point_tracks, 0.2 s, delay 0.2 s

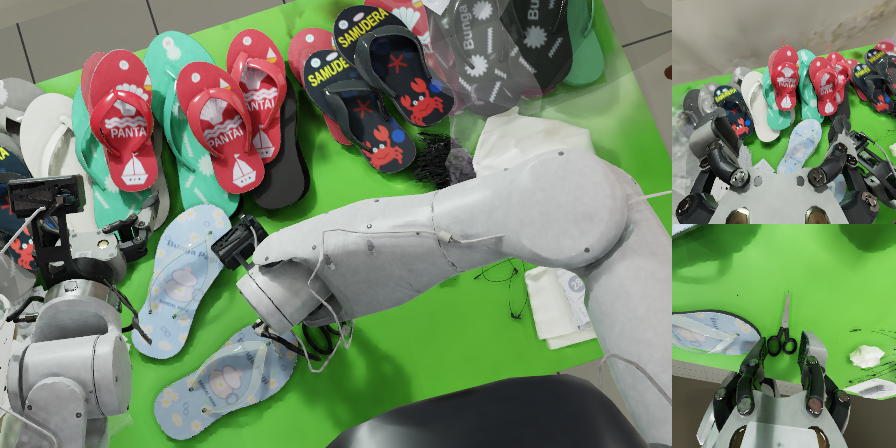R -43 103 1138, 0 16 99, 74 -66 11, 45. L -274 -25 961, -10 -70 70, 99 -12 2, 120. Camera 1181, 0 -15 -99
0: (300.4, 292.6, 1.020)
1: (286.2, 315.8, 1.135)
2: (321.8, 283.7, 1.142)
10: (86.8, 280.6, 0.877)
11: (158.8, 194.6, 0.963)
12: (37.2, 209.5, 0.960)

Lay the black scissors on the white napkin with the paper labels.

0: (302.1, 293.2, 1.048)
1: (289.4, 314.6, 1.163)
2: (321.5, 285.5, 1.170)
